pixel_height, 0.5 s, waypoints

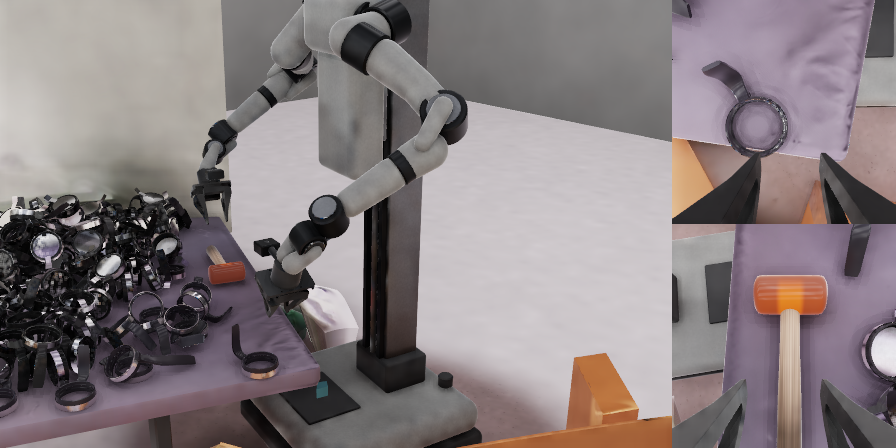R -313 694 1945, 23 79 -57, -93 2 -36, 47. L -115 694 1410, -21 90 37, 87 -1 50, 36. Base. Camera 827, 0 34 94, 100 0 0

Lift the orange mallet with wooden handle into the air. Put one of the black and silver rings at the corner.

R216224118500500501501 L278317117500500500500 B500500500
